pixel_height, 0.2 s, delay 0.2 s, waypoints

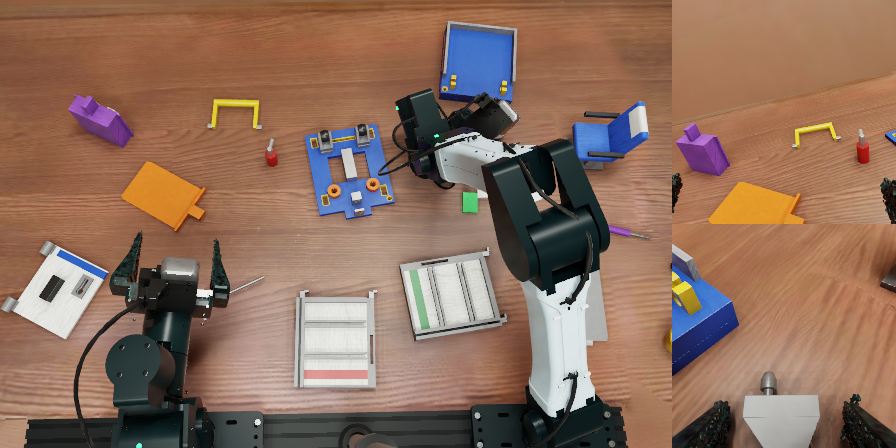R 269 883 467, 72 50 49, 56 0 -83, 50. L -206 713 219, 2 8 100, 97 24 -3, 90. Camera 899, 0 95 33, 100 0 0

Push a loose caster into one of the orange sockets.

R491136016500500500492 L178244186
